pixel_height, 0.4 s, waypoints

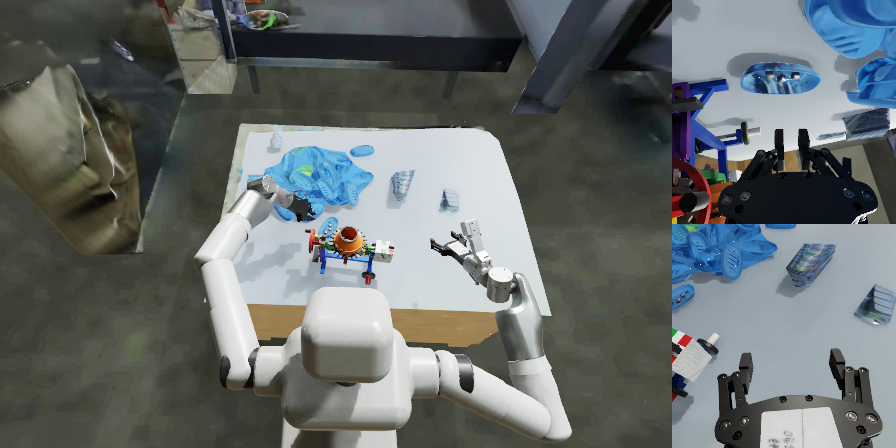R 356 1007 549, -32 47 82, 93 2 36, 69. L -84 1127 711, 59 81 6, 12 -16 98, 13. Camera 1243, 1 86 51, 100 -1 0

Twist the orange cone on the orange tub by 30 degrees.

R444239237500500500501 L313216112504524528499
